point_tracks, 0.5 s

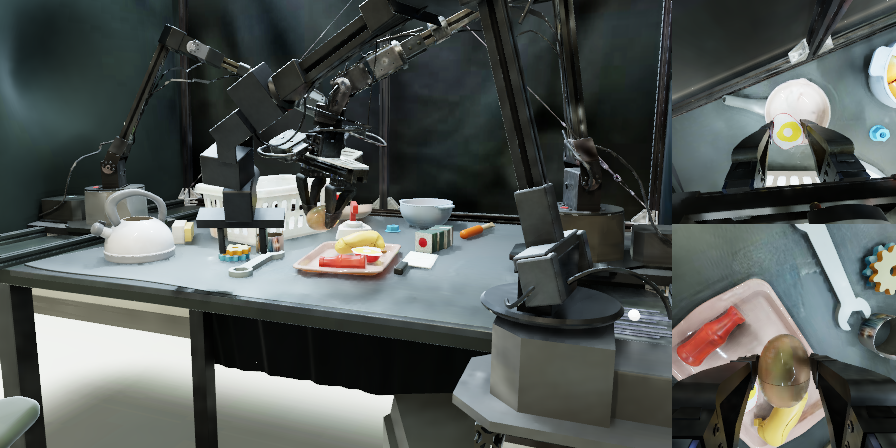R -26 -10 1022, -19 95 23, -66 -30 69, 40. L 9 -72 1476, 22 84 49, 76 16 -62, 37. Camera 248, -1 -98 -17
0: (333.5, 147.4, 0.994)
1: (332.0, 223.2, 1.001)
2: (308.9, 212.9, 1.042)
10: (328.4, 149.4, 1.417)
11: (349.0, 195.8, 1.458)
12: (330.8, 192.6, 1.494)

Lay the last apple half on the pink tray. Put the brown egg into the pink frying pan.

0: (361.0, 133.3, 1.046)
1: (344.8, 201.1, 1.068)
2: (339.4, 197.5, 1.084)
10: (319.4, 115.4, 1.358)
11: (339.4, 162.2, 1.411)
12: (332.7, 162.1, 1.423)
